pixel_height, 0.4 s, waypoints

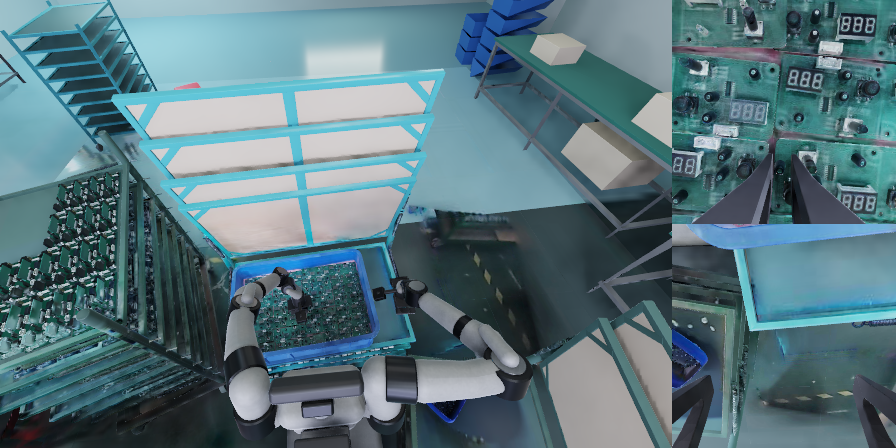R 227 1006 408, 2 100 3, -7 -3 100, 89. L -165 1198 413, 10 90 -43, -97 0 -24, 11. Camera 1218, -1 79 62, 100 2 0

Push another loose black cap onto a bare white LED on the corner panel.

R400301212500500500499 L303318020500500499490
